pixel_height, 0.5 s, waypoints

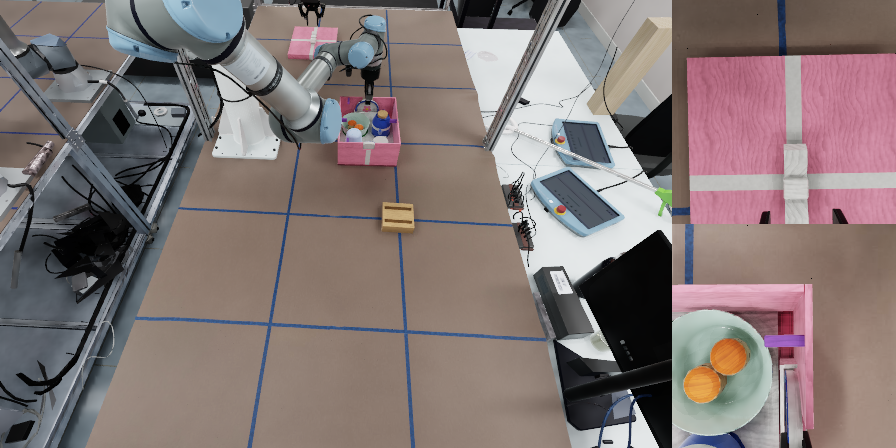R 134 893 1234, 0 100 2, 3 -2 100, 12. L -121 889 1882, -1 100 -1, -100 -1 5, 49. Camera 1004, 0 83 56, 100 0 0

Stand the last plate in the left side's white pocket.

R368100117500500500488 L313023115500500500499
